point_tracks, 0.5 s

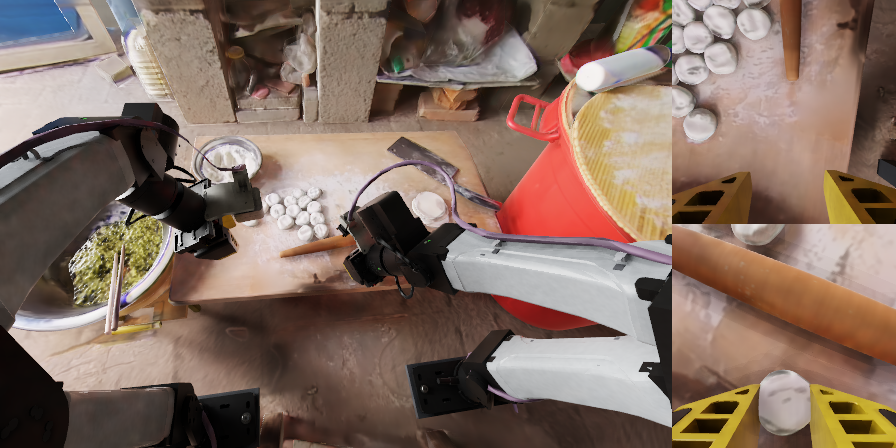R 46 72 620, -37 13 92, 77 -51 38, 23. L -176 17 521, 35 38 86, 27 84 -48, 38. Camera 587, 6 -50 -86
0: (391.4, 258.4, 0.509)
1: (350.9, 266.5, 0.611)
2: (367.1, 254.3, 0.628)
10: (173.1, 203.3, 0.418)
11: (232.2, 249.7, 0.508)
12: (228.5, 220.0, 0.535)

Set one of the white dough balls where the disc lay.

0: (390.4, 259.8, 0.516)
1: (351.3, 264.7, 0.620)
2: (367.4, 253.3, 0.635)
10: (173.1, 203.4, 0.418)
11: (232.3, 250.0, 0.507)
12: (228.5, 219.8, 0.535)
